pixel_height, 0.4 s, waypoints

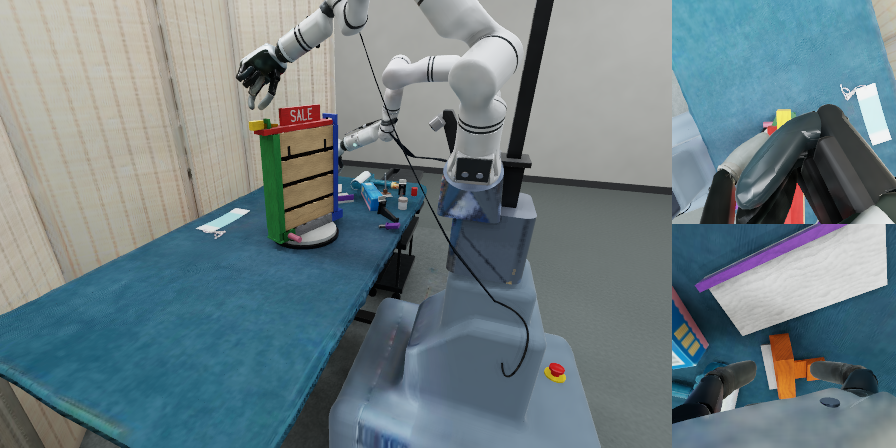R -24 374 1390, 3 94 34, -100 0 10, 47, tips -4 88 130, -14 128 152, -15 87 76, -34 79 72, -51 80 66. L -201 80 920, -17 96 -20, -72 2 69, 28, tips 2 92 123, 21 120 149, 21 87 84, 37 78 73, 54 80 67. Camera 486, 0 40 92, 100 1 0

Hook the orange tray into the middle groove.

R331173103523495493496t500499501 L257107407500500500506t500500499r500500500
